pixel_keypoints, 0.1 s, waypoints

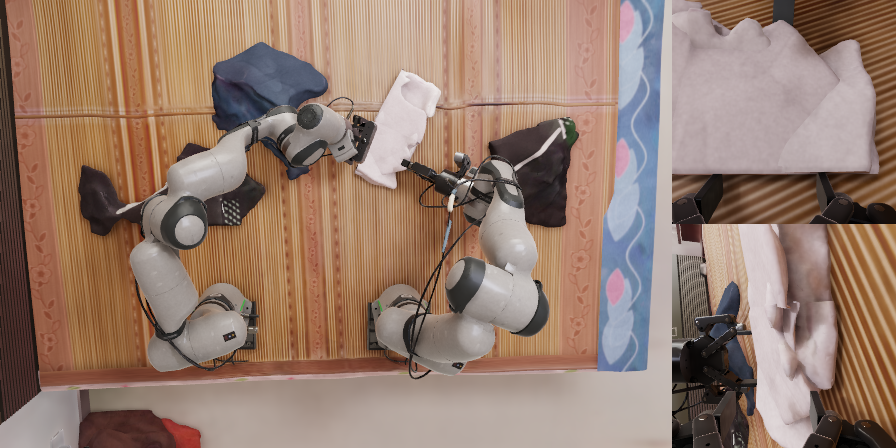R 219 -183 1534, -82 -44 37, 36 10 93, 66. L 84 -250 1566, 43 7 90, -36 93 10, 81. Camera 1603, 4 12 -99

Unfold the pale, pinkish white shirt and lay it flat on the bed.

R604435508567409511572415505 L510370500520403500531362501
